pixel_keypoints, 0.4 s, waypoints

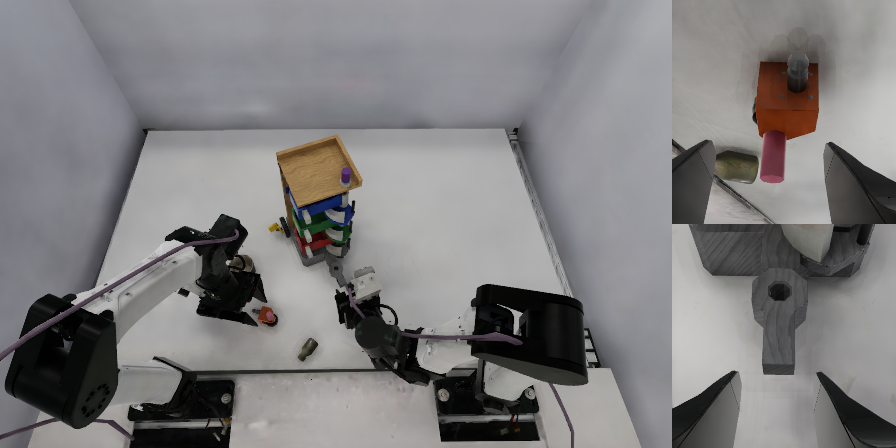R 22 144 841, -39 -65 66, 92 -34 21, 36. L -172 186 816, 13 59 80, 24 -80 55, 54. Camera 852, 1 -53 -85

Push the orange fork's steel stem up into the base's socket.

R535665500498606499523589501 L402588498428599502415651500
